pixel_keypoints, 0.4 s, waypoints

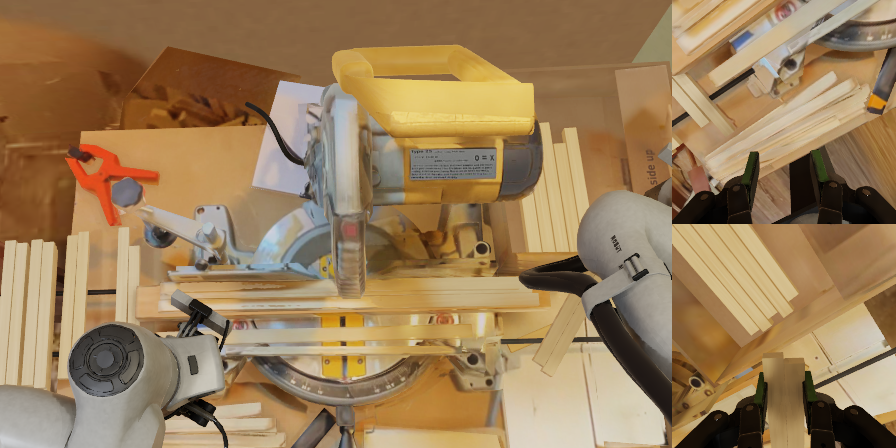R 375 38 1158, -14 25 96, 83 55 -2, 33. L -212 228 1100, 0 30 96, 88 46 -14, 50. Camera 1290, 0 -31 -95

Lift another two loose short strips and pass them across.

R770297578722356564734359568 L269684553315701554261704542
